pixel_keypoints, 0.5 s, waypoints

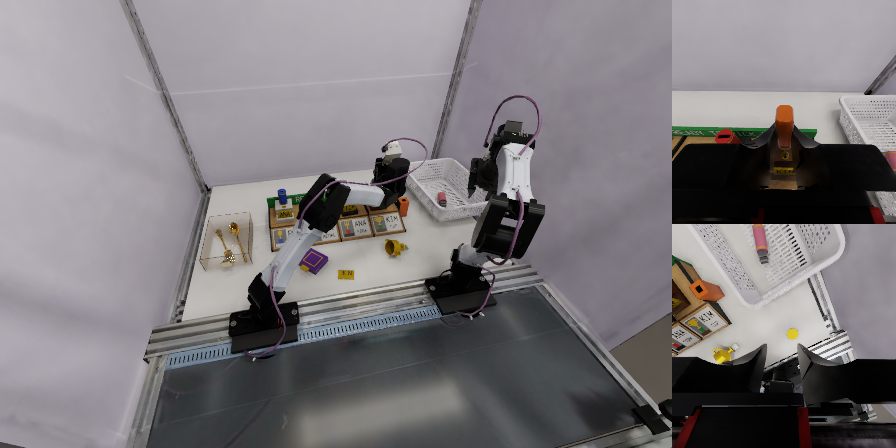R 464 -96 881, 16 25 96, 96 19 -21, 50. L 163 -207 1046, -21 -66 72, 98 -15 15, 20. Camera 756, 0 -74 -68

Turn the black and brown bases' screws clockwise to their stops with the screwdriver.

R657434500629453501656459499 L553448501544421500539422503
